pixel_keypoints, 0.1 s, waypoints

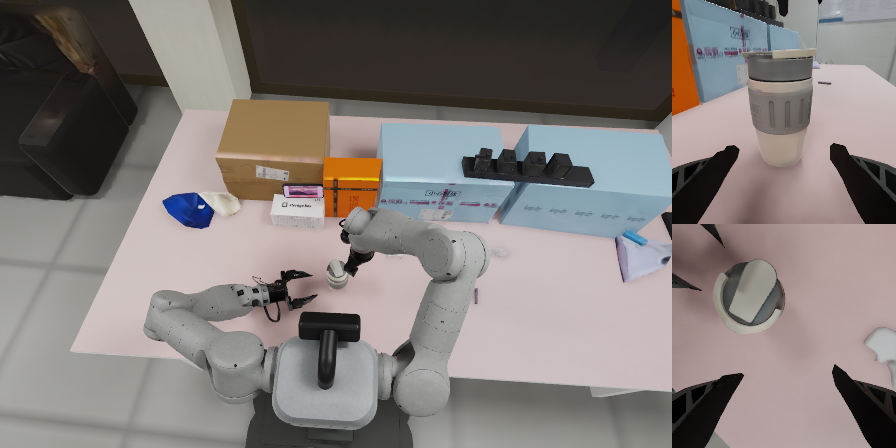R 80 134 1247, 0 50 87, 62 -68 39, 82. L -86 221 1356, 94 -15 31, 29 83 -48, 82. Camera 1358, 0 -50 -87

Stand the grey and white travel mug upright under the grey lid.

R528536499516578497536543501 L443600498479612496472570499
